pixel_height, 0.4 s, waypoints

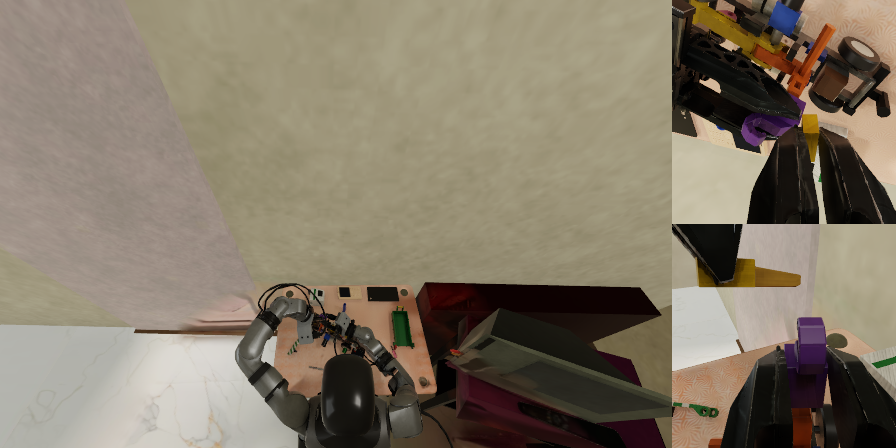R -28 1013 375, -91 6 41, 41 -2 91, 18. L -58 969 348, 27 96 12, -96 27 -3, 6. Camera 1145, 2 77 64, 100 -2 0

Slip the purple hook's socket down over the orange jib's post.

R323319127501500498482 L314321177500500500494
